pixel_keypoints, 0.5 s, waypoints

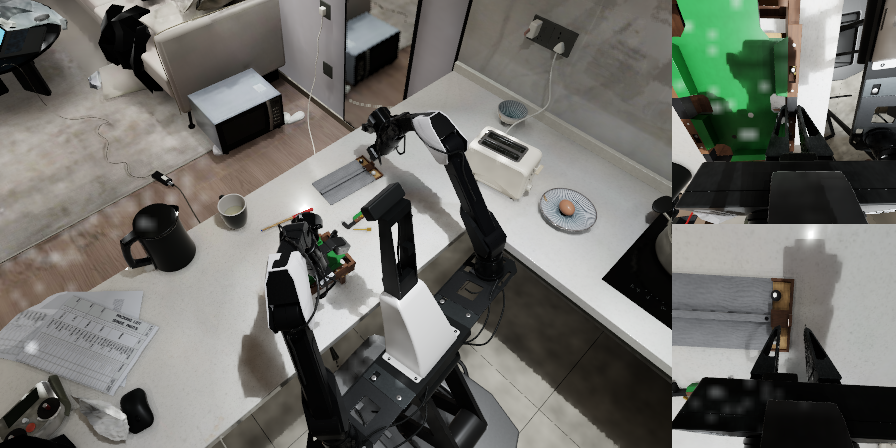R 144 -238 1515, -23 25 94, 81 -48 32, 27. L -35 149 1161, 20 50 84, 59 62 -51, 12. Camera 1154, 0 -58 -81

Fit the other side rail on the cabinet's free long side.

R552378500534405499546395501 L477548505489579510485572504
